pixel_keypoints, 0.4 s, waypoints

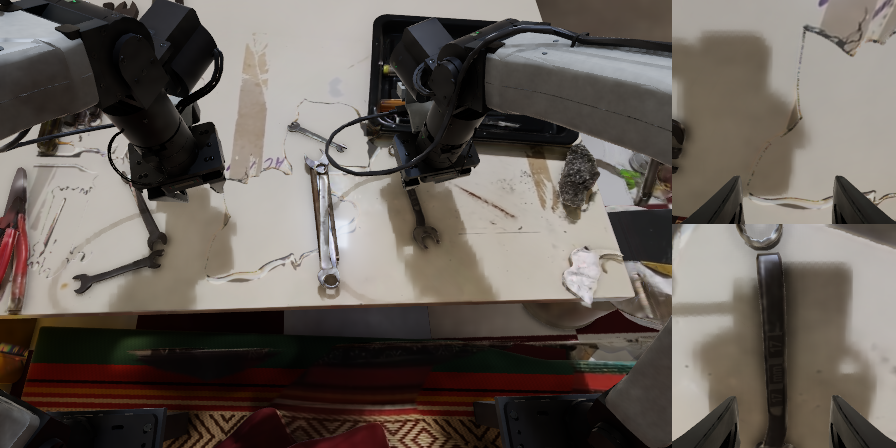R 129 -69 585, -4 34 94, 98 -19 11, 46. L -184 -48 521, 2 38 93, 96 -27 9, 45. Camera 557, 1 -39 -92

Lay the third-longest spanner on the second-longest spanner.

R602376523562445519599434518 L266363515340429515290451510
